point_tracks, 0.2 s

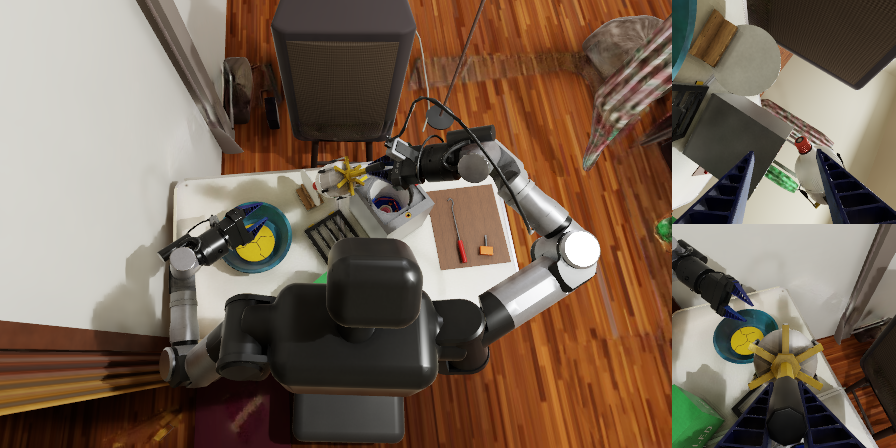R 90 -142 1037, -83 -2 55, 21 -93 30, 22. L -228 -38 1233, 66 -56 51, -18 -77 -62, 55. Camera 1403, -1 -31 -95
0: (414.3, 166.0, 0.970)
1: (369.1, 176.3, 1.030)
2: (372.2, 161.8, 1.043)
10: (231.4, 234.0, 1.172)
11: (258.5, 202.0, 1.209)
12: (265.6, 221.0, 1.256)

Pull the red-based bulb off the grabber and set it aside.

0: (406.1, 174.1, 0.997)
1: (361.4, 177.7, 1.049)
2: (362.8, 170.9, 1.055)
10: (237.8, 231.2, 1.164)
11: (262.8, 197.4, 1.200)
12: (271.7, 216.7, 1.245)
